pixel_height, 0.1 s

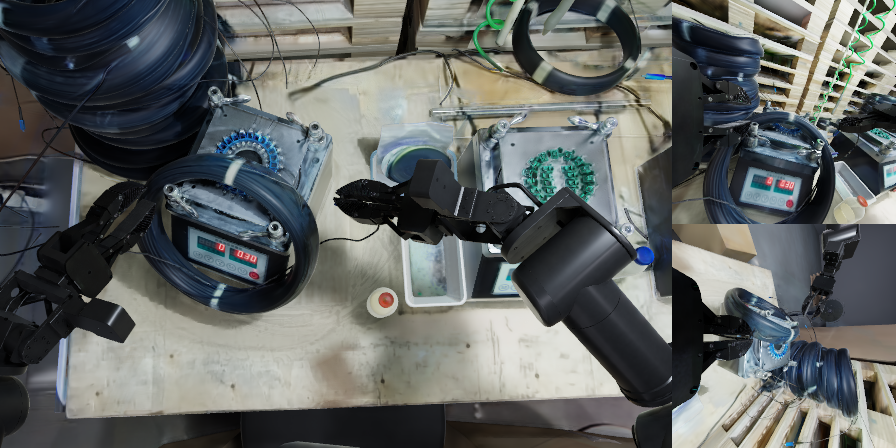R 13 774 205, -82 51 26, 30 0 95, 6. L -286 756 200, 44 40 80, 11 86 -49, 30. Camera 1097, 0 98 21, 100 0 0

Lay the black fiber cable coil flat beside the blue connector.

R345199323500500500494 L176201350511505517505
